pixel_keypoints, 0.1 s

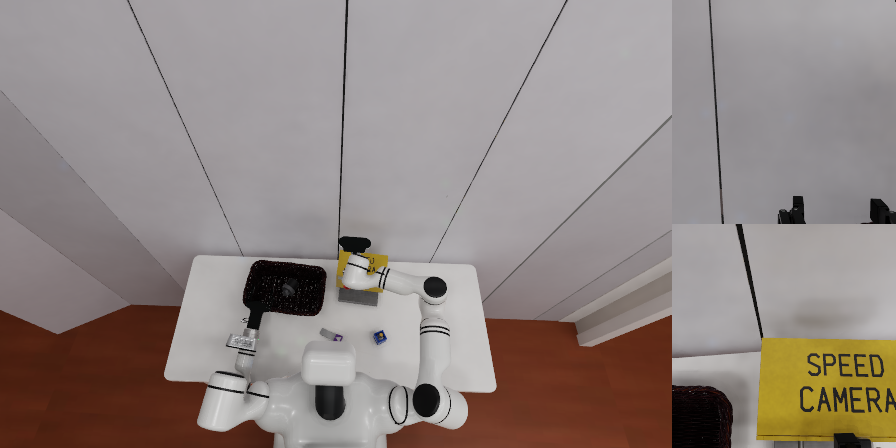R 75 177 1327, 6 17 98, 99 7 -7, 0. L -268 244 1350, 18 -92 34, 98 21 5, 62. Camera 1435, 1 -52 -85

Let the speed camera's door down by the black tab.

R527564515523569513529571513
